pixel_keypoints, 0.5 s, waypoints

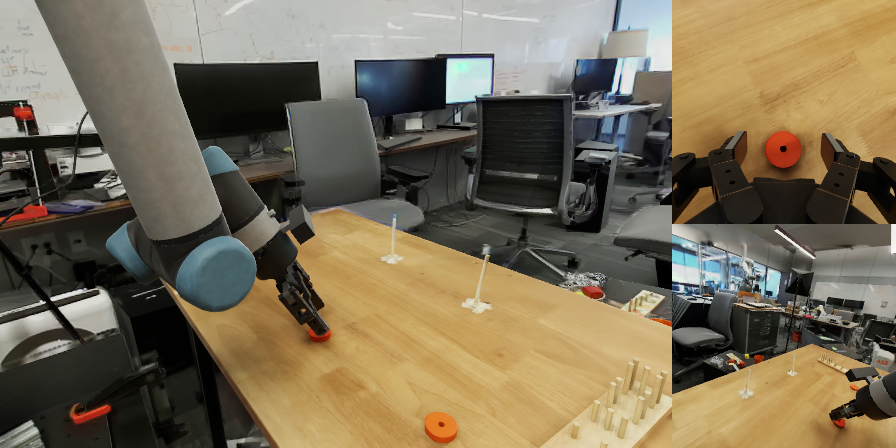R -29 145 637, 54 78 33, 13 31 -94, 65. Camera 381, -5 -95 -32

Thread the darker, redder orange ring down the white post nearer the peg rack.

R440567510481627512486673506
